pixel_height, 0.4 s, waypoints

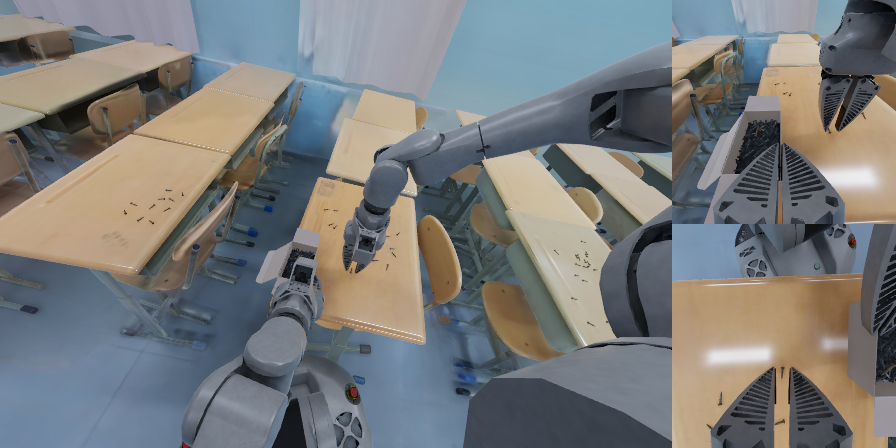R 146 584 399, 0 100 0, -98 0 22, 20. L 24 558 344, 14 60 79, 98 0 -18, 2. Base. Head -18 48. Camera 613, 12 72 69, 99 -16 0

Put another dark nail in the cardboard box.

R352270016500500500502 L310275056500500500498 B500500500 E500500
